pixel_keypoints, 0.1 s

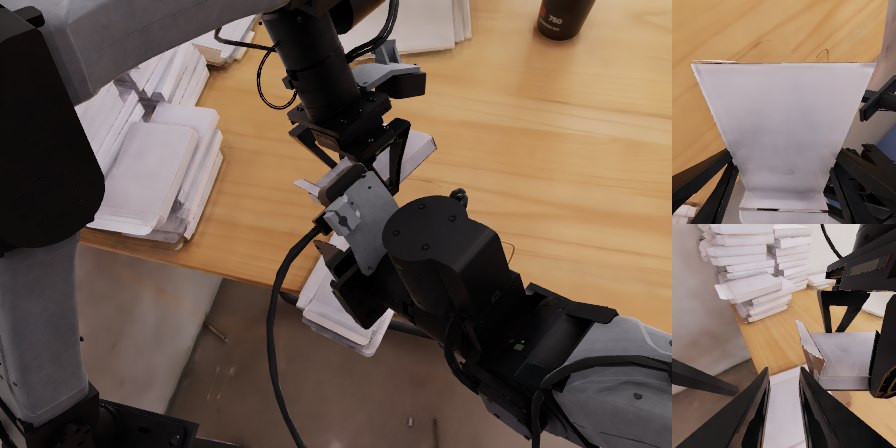R -1 14 490, -58 -32 75, 70 -66 26, 32. L 31 -57 530, 37 70 61, 57 35 -75, 86. Camera 558, -10 -46 -88

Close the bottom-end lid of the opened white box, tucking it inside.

R582588488478542486518487489 L483278499554441507498403499
